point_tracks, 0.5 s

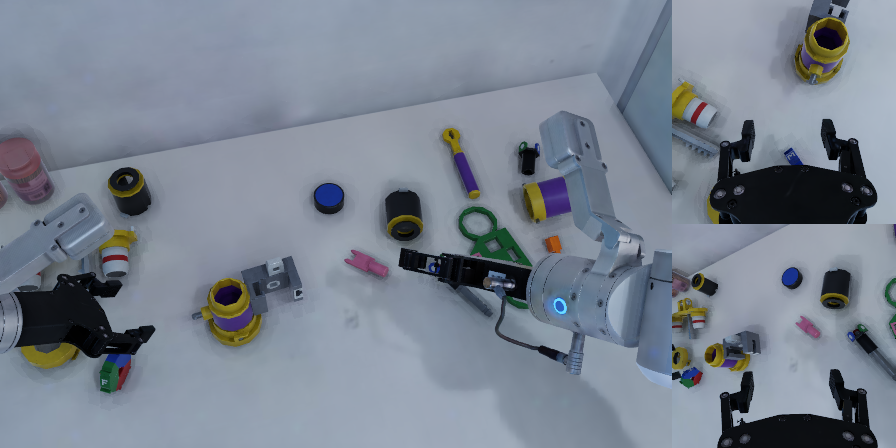R 104 38 671, -51 -10 86, 85 12 52, 70. L -222 91 714, 50 6 86, 64 65 -41, 60. Camera 744, 0 -54 -84
0: (536.4, 284.3, 0.568)
1: (406.2, 258.5, 0.648)
2: (477.4, 266.9, 0.694)
10: (18.2, 318.4, 0.611)
11: (142.4, 339.1, 0.698)
12: (102.9, 285.1, 0.731)

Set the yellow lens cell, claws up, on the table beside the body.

0: (534.2, 294.0, 0.579)
1: (395.7, 262.4, 0.638)
2: (452.9, 283.3, 0.698)
10: (-41.8, 297.9, 0.606)
11: (75.5, 345.4, 0.697)
12: (36.6, 287.6, 0.733)
